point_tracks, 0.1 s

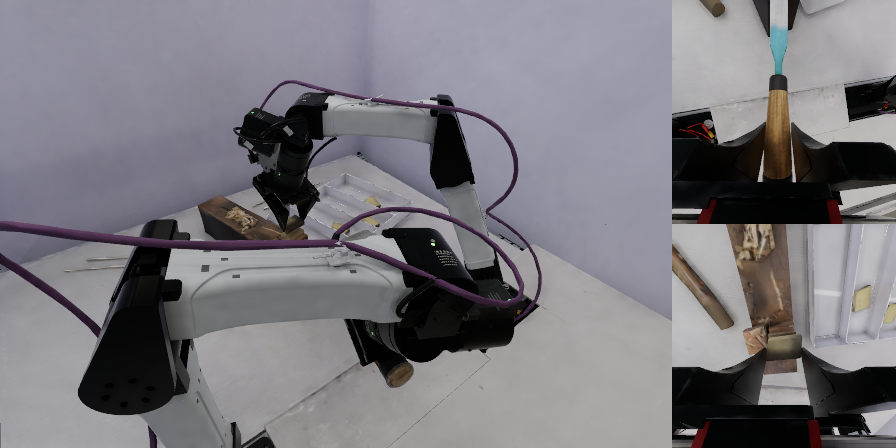R -98 -11 795, -27 56 78, 73 -41 54, 49. L 51 159 536, -23 12 97, 90 -35 26, 33. Camera 633, 0 -80 -60
0: (301.6, 182.7, 0.701)
1: (277.6, 225.5, 0.776)
2: (303.3, 212.5, 0.814)
10: (404.4, 350.5, 0.420)
11: (386.7, 325.5, 0.543)
12: (354.7, 340.8, 0.530)

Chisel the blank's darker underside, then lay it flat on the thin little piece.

0: (301.1, 183.0, 0.701)
1: (279.5, 223.9, 0.781)
2: (300.3, 213.4, 0.811)
10: (404.4, 350.4, 0.420)
11: (383.4, 327.0, 0.542)
12: (358.1, 339.2, 0.531)
